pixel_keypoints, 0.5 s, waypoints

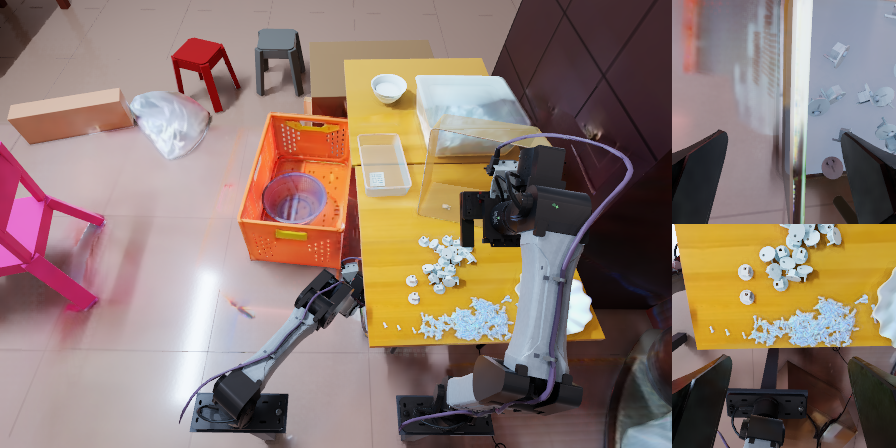R 296 30 750, -1 5 100, 100 0 1, 87. L 80 275 1402, 15 -6 99, 97 -18 -16, 86. Camera 1449, 2 -55 -84

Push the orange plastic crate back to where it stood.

R678522500 L487575462504542458486578468
